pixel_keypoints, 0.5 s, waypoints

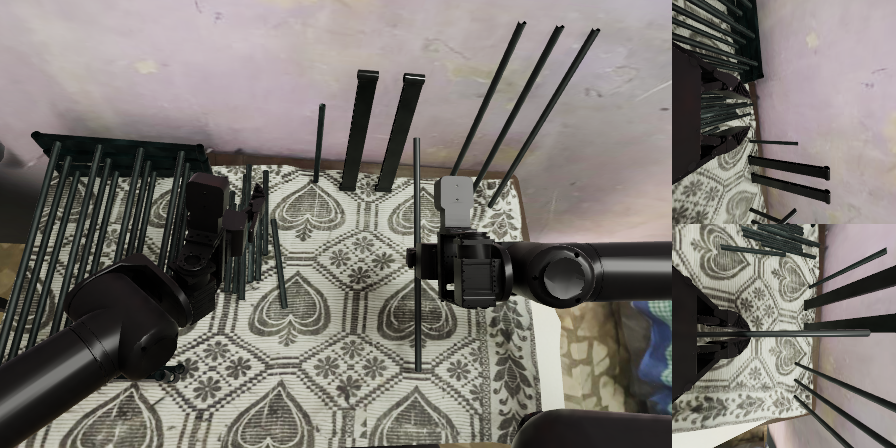R 151 56 791, -12 -1 99, 99 -1 12, 12. L -164 -61 755, 10 -60 79, 98 20 3, 48. Camera 853, 12 -39 -91

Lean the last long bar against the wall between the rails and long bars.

R628484483599431463611432461 L384511500426454500384441500
